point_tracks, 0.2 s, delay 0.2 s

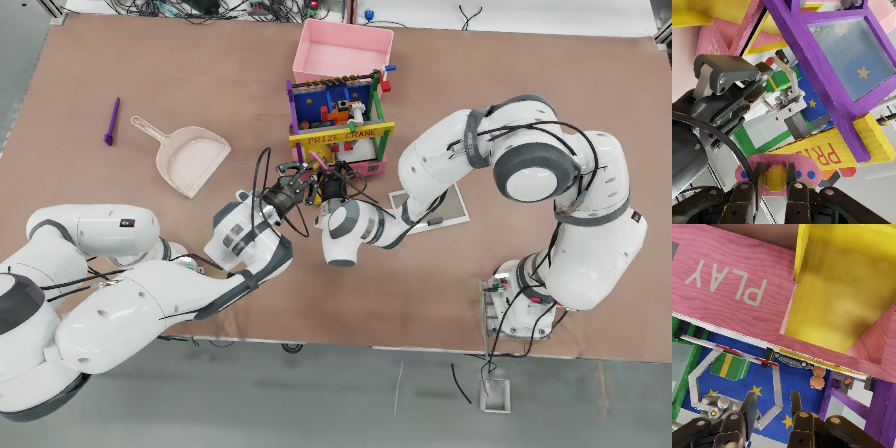R -18 -195 1077, -9 -84 53, -93 26 25, 29. L -59 -151 954, 62 -67 41, -63 -74 -26, 18. Camera 1090, 1 -32 -95
0: (333.4, 190.8, 1.012)
1: (337.5, 156.6, 1.070)
2: (322.3, 161.7, 1.083)
10: (283.4, 195.9, 0.904)
11: (309.3, 161.6, 0.949)
12: (318.4, 172.6, 0.959)

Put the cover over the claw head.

0: (346.9, 187.4, 0.998)
1: (347.1, 154.4, 1.061)
2: (334.1, 156.9, 1.062)
10: (280.4, 198.7, 0.899)
11: (308.7, 166.7, 0.946)
12: (313.7, 172.6, 0.952)
